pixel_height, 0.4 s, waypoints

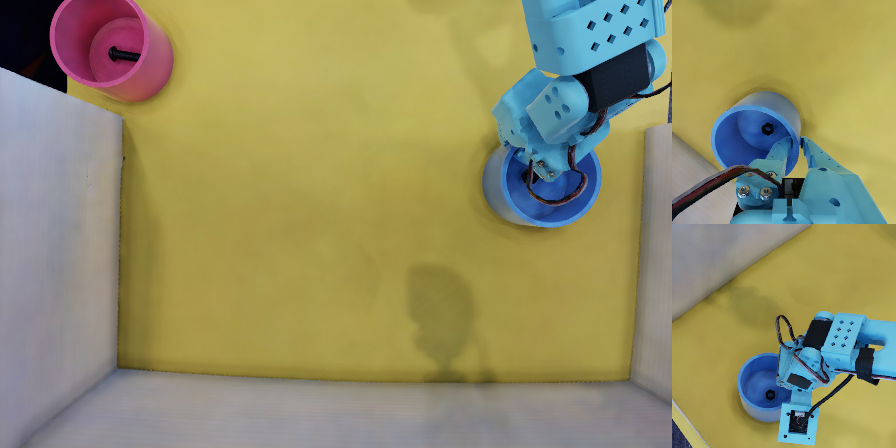R 153 401 41, 8 99 -11, -68 13 72, 6. Camera 446, -1 100 -4, 100 1 0

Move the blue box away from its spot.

R532151062505500503494
